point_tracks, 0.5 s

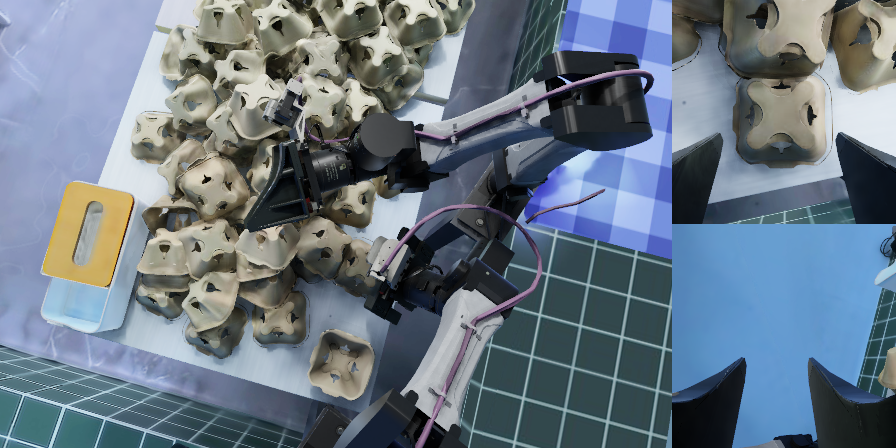R -110 -7 661, -93 29 -23, -26 -8 96, 47. L 72 83 845, -73 -26 63, 45 -88 16, 86. Camera 919, 0 -17 -99
0: (337.5, 193.9, 0.688)
1: (256.1, 220.3, 0.629)
2: (251.1, 217.0, 0.693)
10: (439.3, 297.8, 0.769)
11: (391.9, 245.0, 0.853)
12: (364.6, 300.9, 0.837)

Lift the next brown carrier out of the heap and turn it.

0: (337.3, 193.7, 0.688)
1: (255.8, 220.2, 0.628)
2: (250.8, 216.9, 0.693)
10: (431.9, 296.2, 0.786)
11: (386.2, 244.5, 0.870)
12: (359.0, 299.7, 0.852)
